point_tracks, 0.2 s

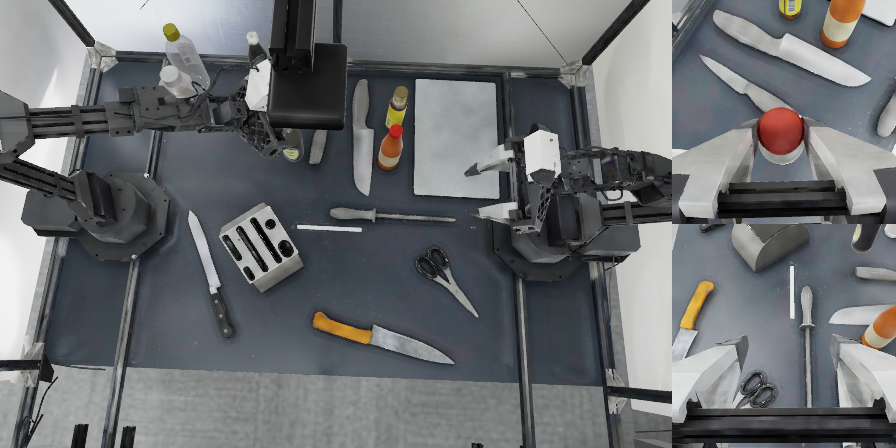R 229 -54 781, -81 12 57, 4 -96 26, 62. L -100 -202 920, 62 -11 78, 44 87 -22, 31. Camera 1037, 0 -26 -96
0: (548.5, 179.4, 0.712)
1: (473.0, 215.4, 0.770)
2: (471.1, 169.3, 0.791)
10: (238.8, 118.4, 0.827)
11: (291.2, 132.8, 0.915)
12: (280.7, 112.0, 0.926)

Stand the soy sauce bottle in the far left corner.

0: (548.5, 179.4, 0.712)
1: (473.0, 215.3, 0.770)
2: (471.1, 169.2, 0.791)
10: (218.3, 112.7, 0.831)
11: (269.5, 121.2, 0.922)
12: (265.3, 113.0, 0.927)
